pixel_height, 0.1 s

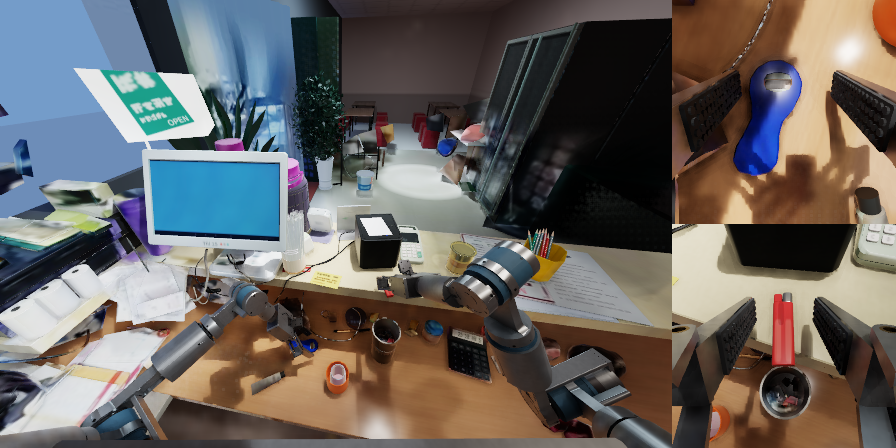R 149 506 464, -11 69 72, 99 0 16, 46. L -101 806 436, 45 89 8, 18 0 -98, 71. Base. Camera 839, 0 56 83, 100 1 0

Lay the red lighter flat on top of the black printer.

R388280329500500500499 L310344029500500500501 B500500500
